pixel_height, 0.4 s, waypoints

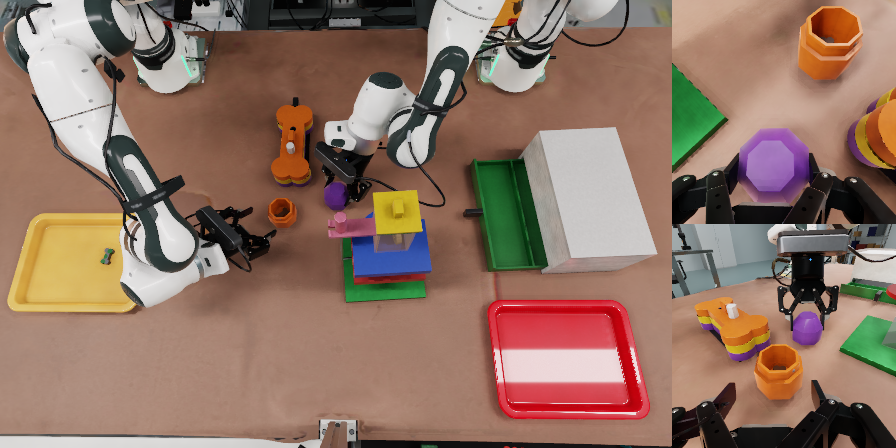R -205 965 376, 63 46 62, 71 -1 -70, 87. L -20 1011 467, -33 89 -32, -71 0 71, 71. Camera 1039, -2 93 35, 100 2 0

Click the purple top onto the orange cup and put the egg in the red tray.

R264221074500500500501 L325182134499499500460
